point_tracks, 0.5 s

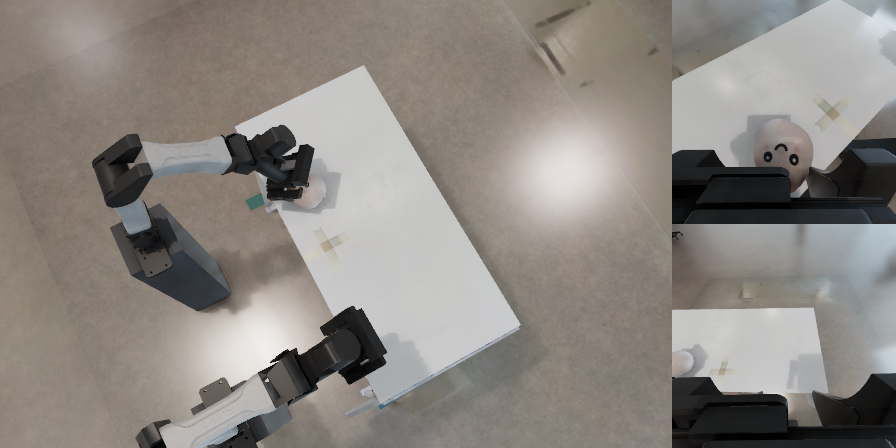R 42 244 1210, 62 -17 76, 50 84 -21, 74. L -106 -90 1477, 61 34 72, -19 94 -28, 62. Camera 1455, 0 -26 -96
0: (319.0, 364.1, 1.119)
1: (345.2, 323.1, 1.220)
2: (368.4, 363.7, 1.201)
10: (259.5, 168.3, 1.391)
11: (289.8, 203.2, 1.465)
12: (296.8, 172.6, 1.488)

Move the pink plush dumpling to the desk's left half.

0: (319.0, 364.1, 1.119)
1: (345.2, 323.1, 1.221)
2: (368.4, 363.7, 1.201)
10: (254.3, 167.1, 1.406)
11: (284.5, 202.4, 1.478)
12: (292.9, 173.2, 1.500)
